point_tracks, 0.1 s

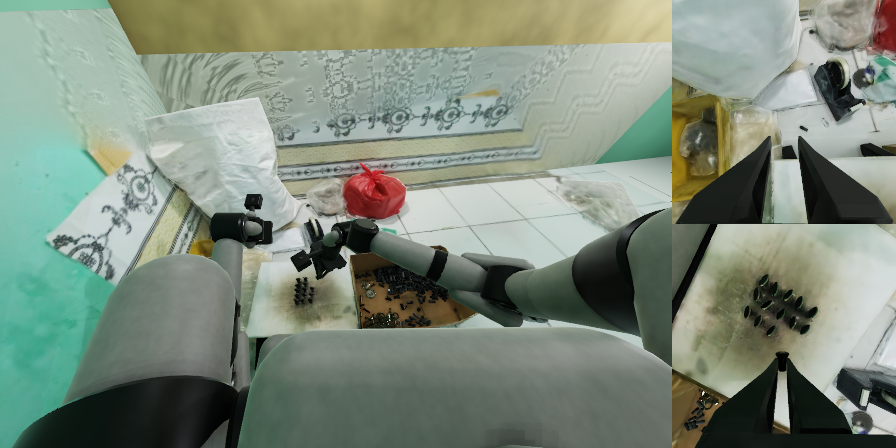R -47 153 647, -28 79 55, -55 -60 58, 10. L -233 33 680, -3 10 99, 100 -1 3, 30. Base. Camera 732, 0 -69 -72
0: (331.4, 245.4, 0.582)
1: (323.2, 278.0, 0.639)
2: (318.2, 270.8, 0.656)
10: (249.0, 231.9, 0.561)
11: (271.0, 234.2, 0.681)
12: (255.3, 234.4, 0.680)
base: (0.000, 0.000, 0.000)

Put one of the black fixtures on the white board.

0: (330.8, 245.6, 0.584)
1: (321.6, 276.4, 0.645)
2: (318.3, 271.5, 0.656)
10: (249.0, 231.8, 0.561)
11: (270.9, 234.2, 0.681)
12: (255.3, 234.4, 0.680)
base: (0.000, 0.000, -0.001)
